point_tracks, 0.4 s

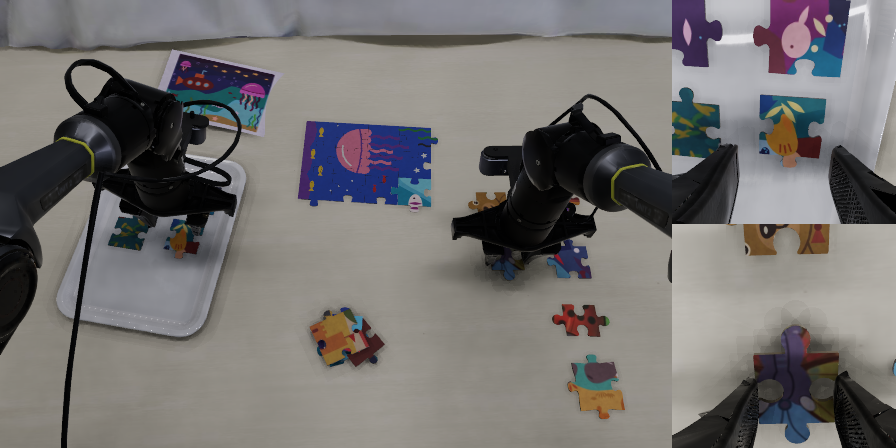R 219 36 796, 1 48 88, 100 -1 0, 39. L -204 -6 792, -8 44 89, 98 19 0, 52. Camera 754, 0 -47 -88
0: (534.1, 205.3, 0.691)
1: (485.3, 253.0, 0.796)
2: (531.5, 252.4, 0.796)
10: (158.9, 169.7, 0.685)
11: (202.7, 224.4, 0.792)
12: (146.9, 213.7, 0.792)

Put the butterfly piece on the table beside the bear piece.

0: (528.7, 211.6, 0.709)
1: (482.7, 257.1, 0.815)
2: (524.2, 256.8, 0.815)
10: (158.9, 169.6, 0.685)
11: (202.6, 224.3, 0.792)
12: (147.0, 213.6, 0.792)
